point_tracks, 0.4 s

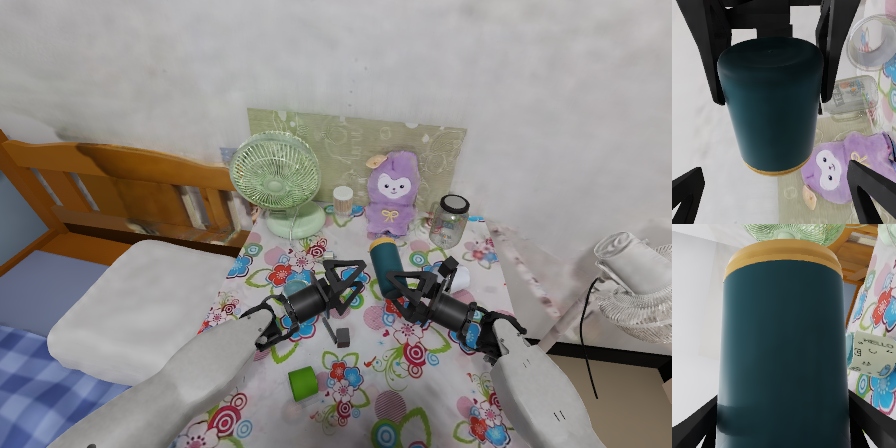R 107 117 651, -87 -41 27, 0 55 83, 69. L 45 104 661, 87 -40 27, -1 55 84, 89. Base. Camera 683, 1 -75 -66
0: (449.5, 313.0, 0.619)
1: (393.8, 274.1, 0.614)
2: (387.5, 292.4, 0.688)
10: (304.5, 304.5, 0.629)
11: (357.1, 286.8, 0.707)
12: (360.6, 264.1, 0.615)
base: (0.000, 0.000, 0.000)

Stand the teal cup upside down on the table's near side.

0: (449.5, 312.9, 0.619)
1: (393.7, 274.3, 0.615)
2: (387.6, 292.3, 0.688)
10: (323.0, 294.4, 0.644)
11: (372.9, 279.4, 0.722)
12: (379.0, 255.8, 0.630)
